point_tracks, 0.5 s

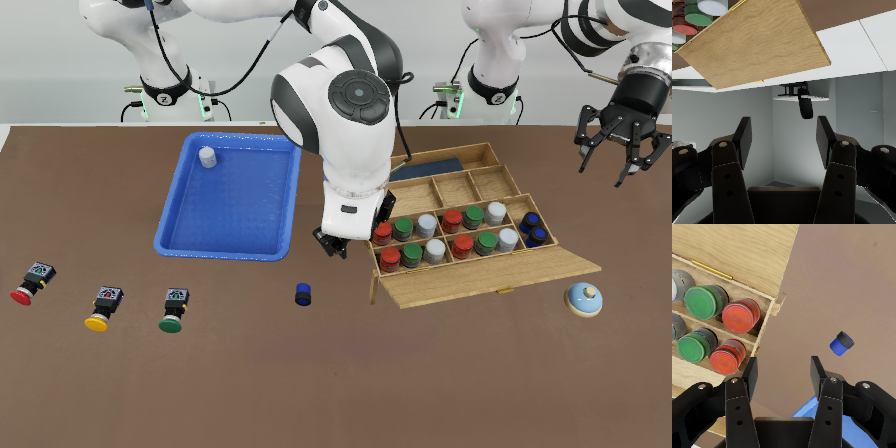R 31 32 865, 3 51 86, -82 50 -27, 53. L 416 -80 816, -49 86 -13, 84 43 -32, 53. Camera 873, 1 -58 -81
0: (354.9, 204.1, 0.762)
1: (372.5, 232.1, 0.875)
2: (336.9, 254.5, 0.855)
10: (633.3, 109.2, 0.832)
11: (625.5, 182.7, 0.805)
12: (578.3, 164.0, 0.828)

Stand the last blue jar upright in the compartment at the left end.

0: (302.9, 266.2, 0.793)
1: (326.8, 285.6, 0.906)
2: (284.9, 286.5, 0.904)
10: (662.6, 115.3, 0.876)
11: (654.0, 185.5, 0.852)
12: (609.0, 167.0, 0.875)
